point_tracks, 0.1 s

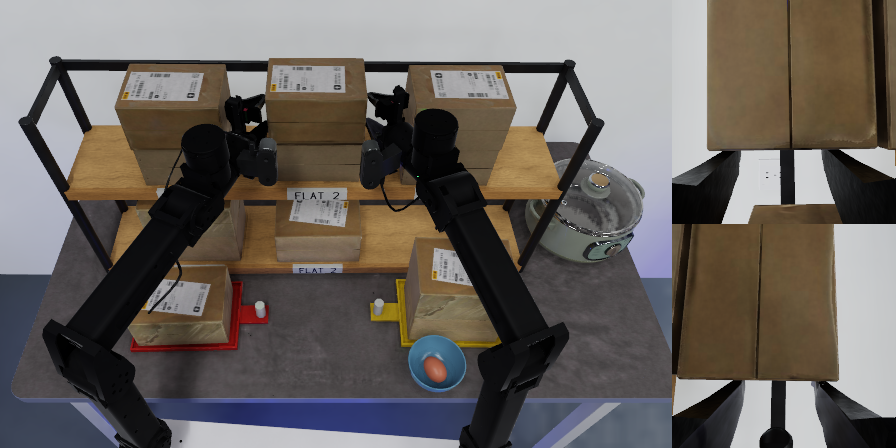R 61 -200 931, -49 -64 58, 2 -68 -73, 50. L -128 -194 930, 37 -73 57, -2 61 79, 58. Camera 1084, 2 -61 -79
0: (410.7, 148.1, 0.861)
1: (369.7, 125.9, 0.957)
2: (372.4, 92.0, 0.905)
10: (229.0, 157.9, 0.861)
11: (264.3, 129.0, 0.961)
12: (260.6, 94.4, 0.899)

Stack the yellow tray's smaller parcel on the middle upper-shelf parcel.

0: (396.3, 154.1, 0.868)
1: (349.6, 132.7, 0.955)
2: (351.2, 100.1, 0.903)
10: (238.6, 164.5, 0.869)
11: (282.7, 137.7, 0.962)
12: (279.9, 104.0, 0.898)
